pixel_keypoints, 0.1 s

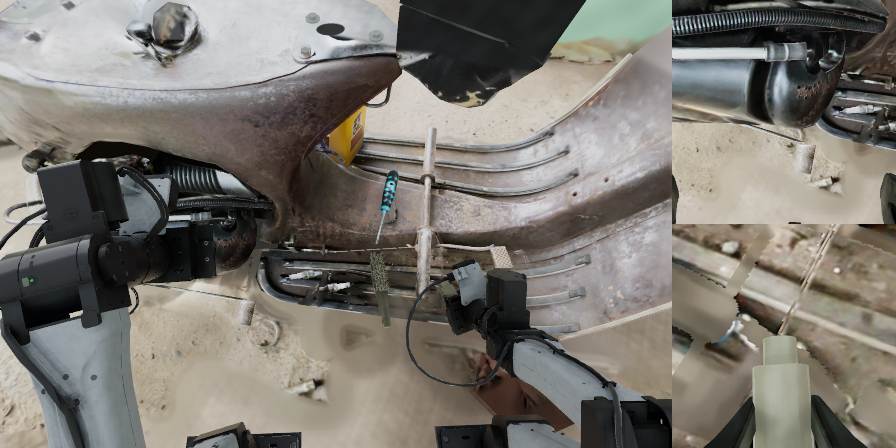R 253 159 829, -20 -14 97, 94 -31 15, 26. L -229 36 549, -3 -3 100, 100 -6 2, 98. Camera 1068, -1 -48 -88

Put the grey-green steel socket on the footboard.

R648643502611614503619609499 L299553500382534500299542500
